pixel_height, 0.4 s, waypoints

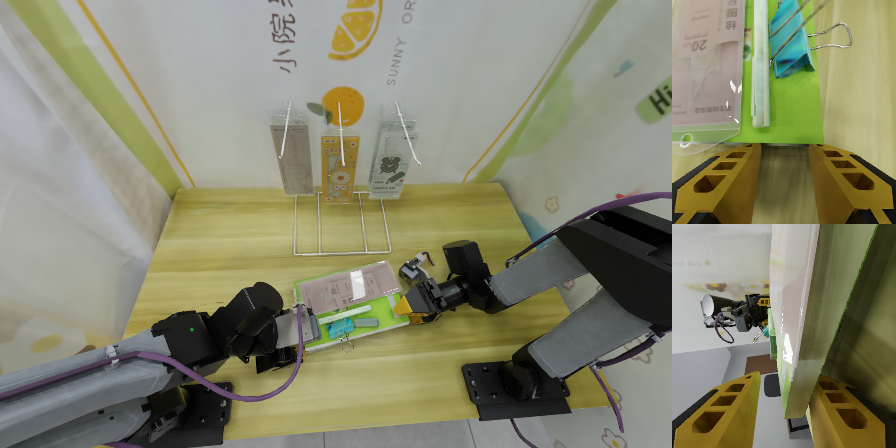R 153 572 162, -94 15 -30, 16 99 0, 41. L -59 592 112, 58 81 14, 24 -1 -97, 43. Camera 620, 3 83 56, 100 -3 0

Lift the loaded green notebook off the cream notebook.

R399313050500499501499 L298340029500501499499
